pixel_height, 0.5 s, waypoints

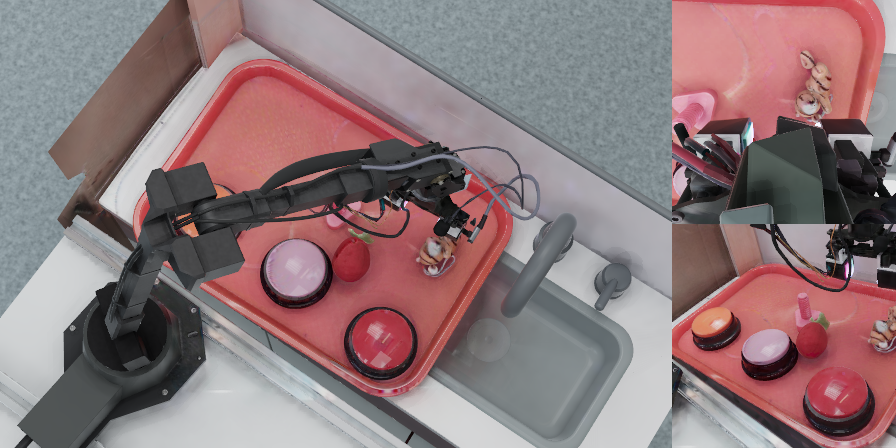R 97 1234 378, 1 100 0, 86 -1 -51, 42. Camera 1341, 0 96 28, 100 0 0

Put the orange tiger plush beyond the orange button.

R442220100500505501501
